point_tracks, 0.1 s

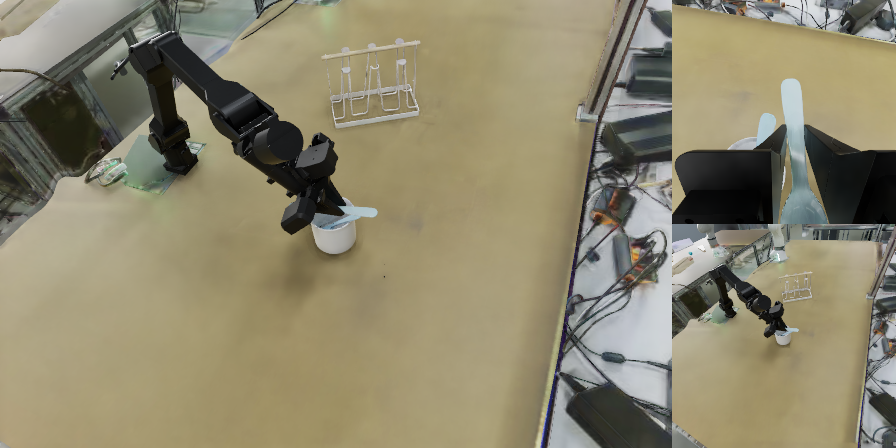R 5 -31 821, 74 51 43, -18 77 -62, 13. Camera 766, -10 -65 -76
0: (285.9, 168.8, 0.770)
1: (340.4, 200.0, 0.831)
2: (337.2, 213.8, 0.811)

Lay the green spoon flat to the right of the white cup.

0: (260.2, 193.9, 0.755)
1: (316.4, 230.4, 0.807)
2: (312.8, 239.2, 0.795)
